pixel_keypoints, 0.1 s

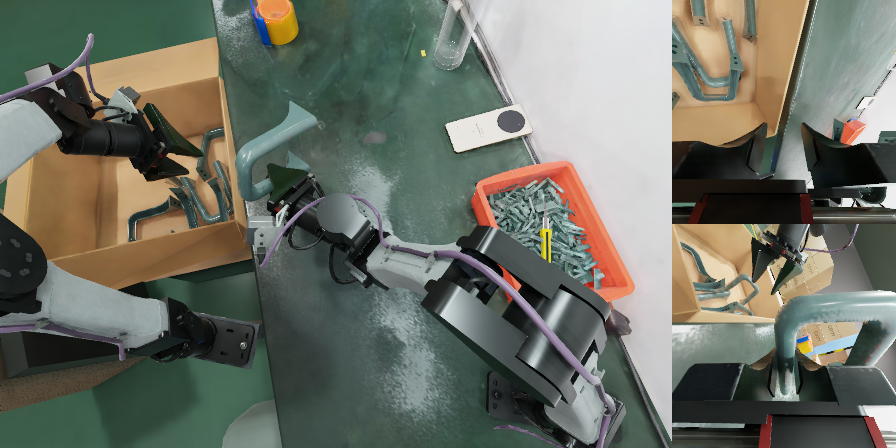R -120 -88 564, -86 -47 21, 19 -67 -72, 22. L -301 -130 624, 45 -14 88, 72 -52 -45, 54. Camera 610, -8 -29 -95

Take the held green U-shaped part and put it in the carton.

R491473498435434483436422512 L286382419368364390355410420
